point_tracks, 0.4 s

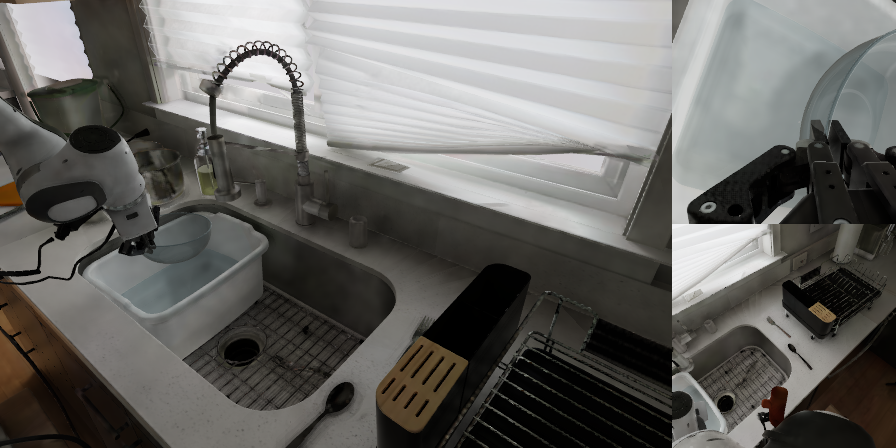R -419 52 939, -12 55 83, 23 -79 56, 5. Camera 563, -2 -85 -52
0: (134.4, 216.9, 0.840)
1: (146.4, 251.8, 0.932)
2: (151.7, 242.6, 0.946)

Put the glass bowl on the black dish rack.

0: (120.9, 201.0, 0.801)
1: (140.7, 233.0, 0.903)
2: (144.6, 224.9, 0.912)
